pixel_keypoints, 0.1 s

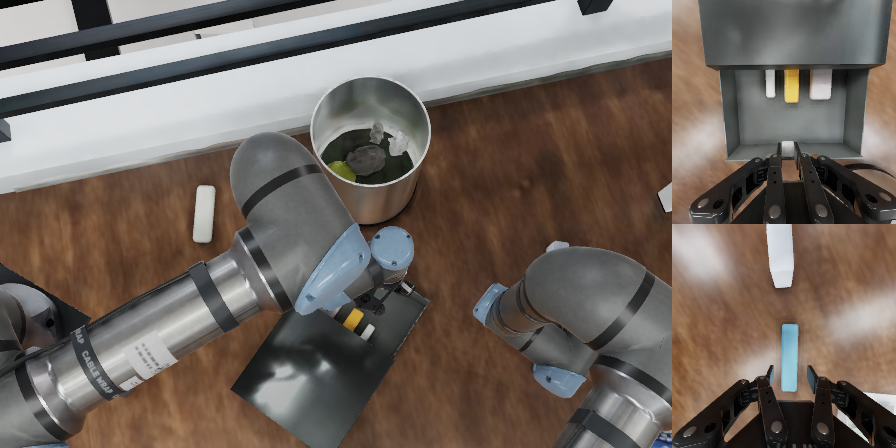R 463 236 1518, 0 27 96, 97 25 -7, 56. L 101 125 1544, 0 27 96, -82 -54 16, 21. Camera 1597, 0 -27 -96

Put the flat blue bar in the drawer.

R732658514699662513731675513 L549572514542585512550592514
